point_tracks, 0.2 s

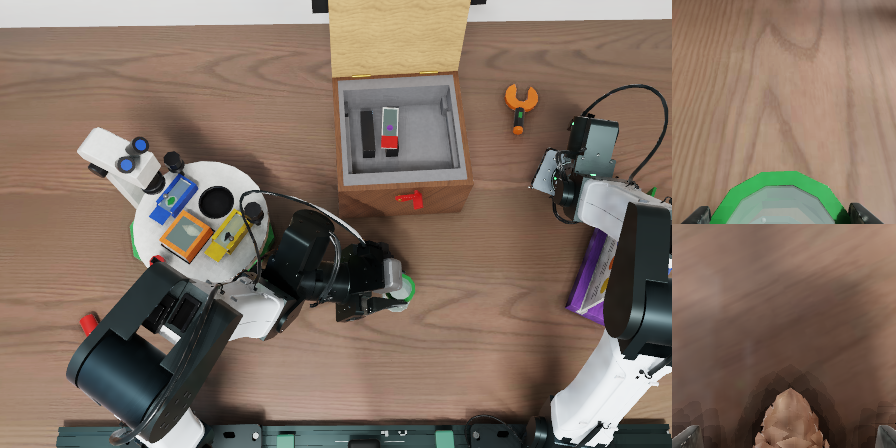R 389 -87 979, 25 -21 94, 91 37 -16, 55. L 92 95 857, 91 12 40, 3 94 -35, 44. Camera 914, -2 -35 -94
0: (574.6, 183.1, 0.866)
1: (543.5, 165.1, 0.985)
2: (586.4, 180.9, 0.973)
10: (323.6, 281.4, 0.809)
11: (399.0, 309.1, 0.846)
12: (396.2, 267.1, 0.868)

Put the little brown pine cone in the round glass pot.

0: (574.5, 184.3, 0.866)
1: (543.6, 166.5, 0.986)
2: (585.8, 182.0, 0.974)
10: (323.5, 281.4, 0.809)
11: (398.8, 307.2, 0.847)
12: (396.3, 269.0, 0.867)
